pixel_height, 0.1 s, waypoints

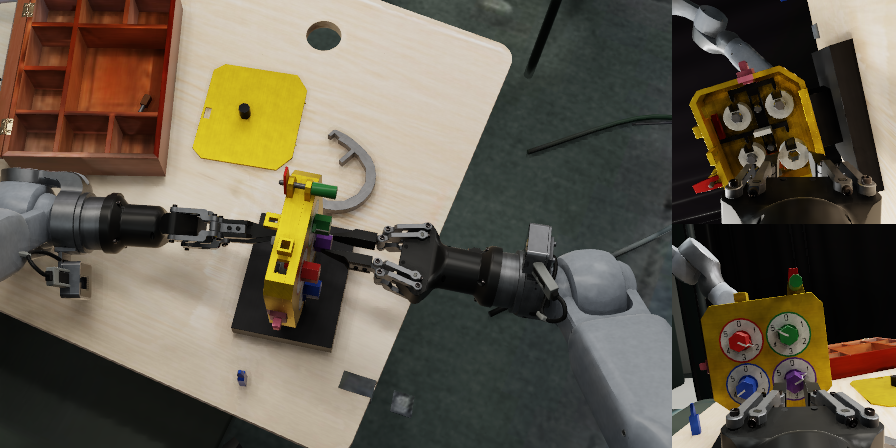R -5 935 366, -98 -1 21, 20 12 97, 19. L -76 936 381, 100 -4 -8, 5 97 25, 33. Camera 1015, 0 92 39, 100 0 0

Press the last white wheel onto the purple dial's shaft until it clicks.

R332246080512500497481 L270234080500500500467
